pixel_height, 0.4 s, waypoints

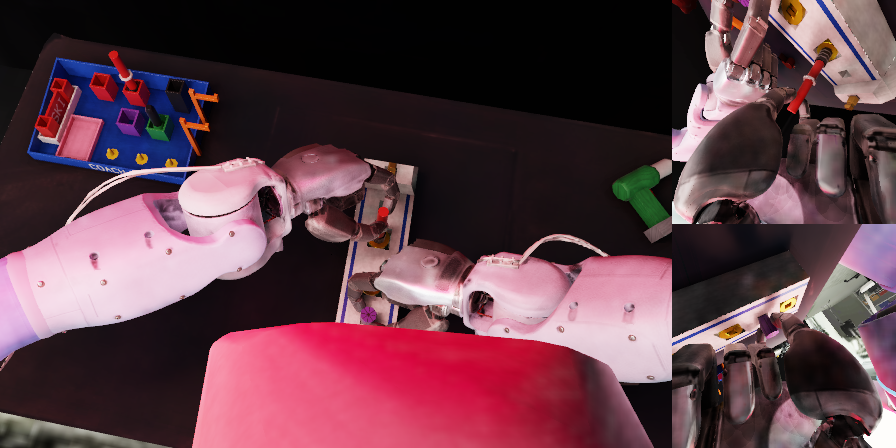R 41 725 131, -45 87 -22, 46 1 -89, 17, tips -49 -75 197, -46 -101 197, -28 -75 101, -8 -76 93, 11 -84 84. L 63 659 244, 61 77 -19, 30 0 95, 10, tips -43 86 191, -43 105 191, -28 79 96, -7 80 91, 13 87 82. Camera 790, 0 94 34, 100 0 0

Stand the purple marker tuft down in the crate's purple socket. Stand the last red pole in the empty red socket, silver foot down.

R369318065500500500483 L385218131500499500490
